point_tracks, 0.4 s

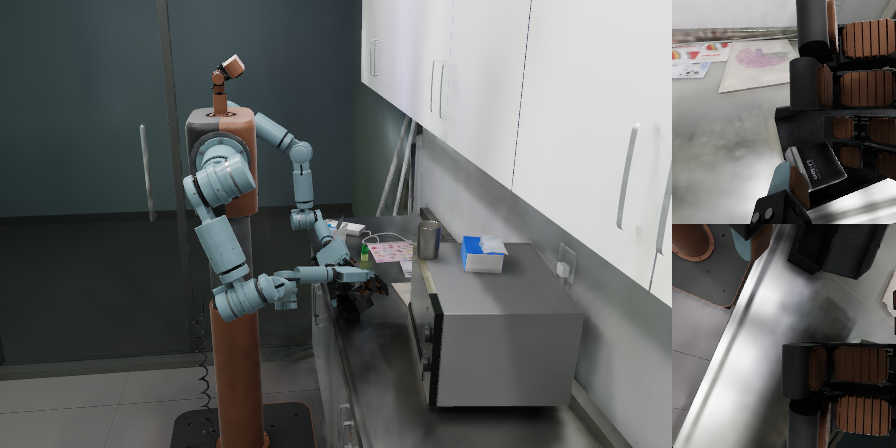R 55 241 1904, -6 97 24, -100 -4 -9, 132, tips -77 -46 123, -120 -195 100, -95 -208 95, -14 -82 61, 5 -92 53. L 30 211 2096, 52 60 61, 51 35 -78, 33, tips -67 77 103, -78 128 113, -49 125 108, -12 82 61, 8 92 53. Camera 992, 0 -94 -34
0: (356.1, 264.6, 1.875)
1: (377.7, 301.7, 1.910)
2: (329.3, 300.5, 1.897)
3: (-0.077, -0.046, 0.123)
4: (-0.120, -0.195, 0.100)
5: (-0.095, -0.208, 0.095)
6: (-0.014, -0.082, 0.061)
7: (0.005, -0.092, 0.053)
10: (326.2, 265.8, 2.023)
11: (348.8, 288.4, 2.076)
12: (340.7, 281.8, 2.117)
13: (-0.067, 0.077, 0.103)
14: (-0.078, 0.128, 0.113)
15: (-0.049, 0.125, 0.108)
16: (-0.012, 0.082, 0.061)
17: (0.008, 0.092, 0.053)

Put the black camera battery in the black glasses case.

0: (356.1, 264.5, 1.875)
1: (377.7, 301.7, 1.910)
2: (329.3, 300.4, 1.897)
3: (-0.078, -0.046, 0.123)
6: (-0.014, -0.082, 0.062)
10: (328.8, 270.2, 1.996)
11: (351.8, 292.8, 2.049)
12: (344.1, 286.3, 2.089)
13: (-0.067, 0.078, 0.103)
14: (-0.077, 0.128, 0.113)
15: (-0.049, 0.125, 0.107)
